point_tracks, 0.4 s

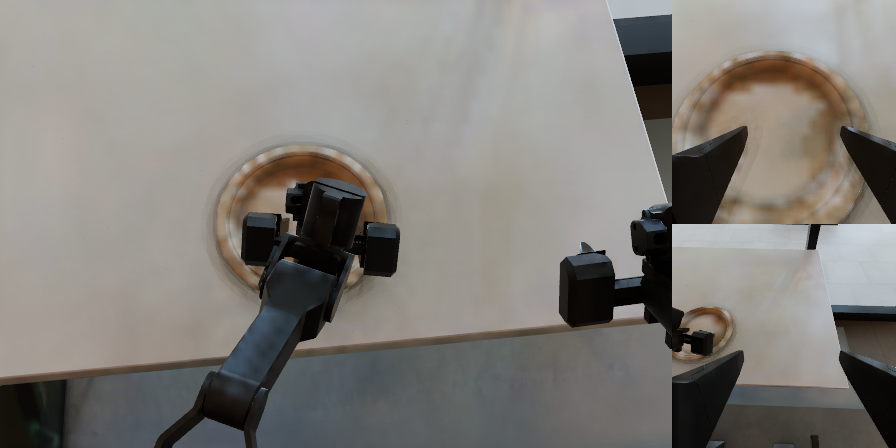R 285 22 804, -10 -40 91, 99 -12 5, 86. L -18 5 1073, 2 -30 95, 100 8 1, 86. Camera 1021, 0 -43 -90
0: (693.1, 308.5, 0.694)
1: (578.5, 253.7, 0.801)
2: (685.7, 240.2, 0.806)
10: (318.8, 259.3, 0.958)
11: (363.5, 231.3, 1.073)
12: (281.1, 224.3, 1.072)

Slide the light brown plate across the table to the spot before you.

0: (693.1, 308.7, 0.694)
1: (578.5, 253.7, 0.801)
2: (685.8, 240.1, 0.806)
10: (313.0, 261.6, 0.937)
11: (361.1, 232.4, 1.051)
12: (277.1, 226.0, 1.052)
